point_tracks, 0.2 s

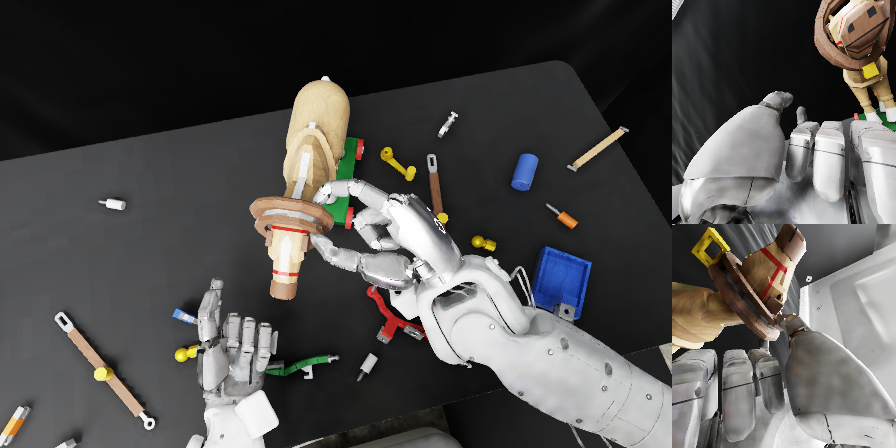R -20 -2 495, -99 -7 10, -7 100 -3, 27, tips -40 -83 194, -38 -119 195, -18 -80 94, 2 -81 88, 23 -81 82. L -157 85 566, 6 -94 -32, 4 -32 95, 19, tips -38 85 192, -37 111 193, -17 77 97, 3 78 91, 24 78 85. Camera 727, 0 -34 -94
0: (425.2, 229.7, 0.483)
1: (319.8, 202.0, 0.496)
2: (316.9, 243.3, 0.494)
3: (-0.040, -0.083, 0.194)
4: (-0.038, -0.119, 0.195)
5: (-0.018, -0.080, 0.094)
6: (0.002, -0.081, 0.088)
7: (0.023, -0.081, 0.082)
10: (217.9, 366.6, 0.605)
11: (219.6, 282.4, 0.584)
12: (210.5, 296.2, 0.548)
13: (-0.038, 0.085, 0.192)
14: (-0.037, 0.111, 0.193)
15: (-0.017, 0.077, 0.097)
16: (0.003, 0.078, 0.091)
17: (0.024, 0.078, 0.085)

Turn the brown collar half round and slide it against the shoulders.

0: (425.5, 224.0, 0.489)
1: (320.3, 209.3, 0.501)
2: (318.9, 226.4, 0.497)
4: (-0.038, -0.120, 0.195)
10: (217.8, 366.5, 0.605)
11: (219.7, 282.1, 0.585)
12: (210.1, 296.6, 0.547)
13: (-0.038, 0.086, 0.192)
14: (-0.037, 0.110, 0.192)
